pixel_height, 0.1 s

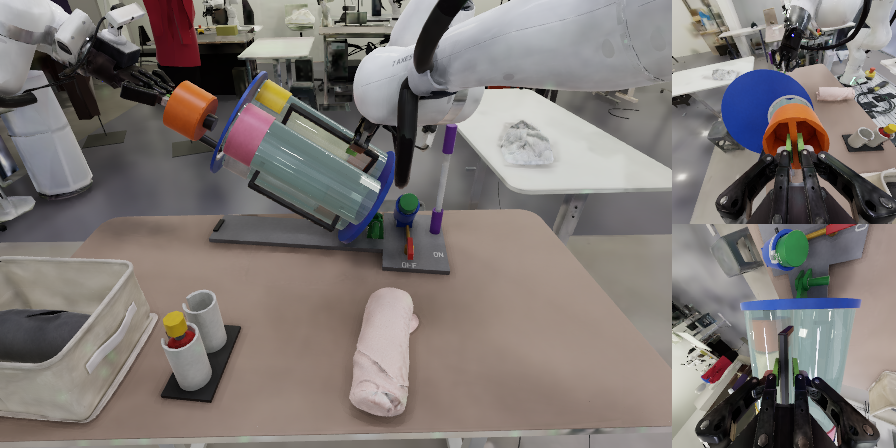R 34 309 738, -33 81 49, -34 38 -86, 23. L -310 218 738, 85 51 -11, -12 -2 -99, 11. Camera 568, -1 57 82, 100 2 0

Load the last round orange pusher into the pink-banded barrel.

R354149255502502500501 L180105350500500500490
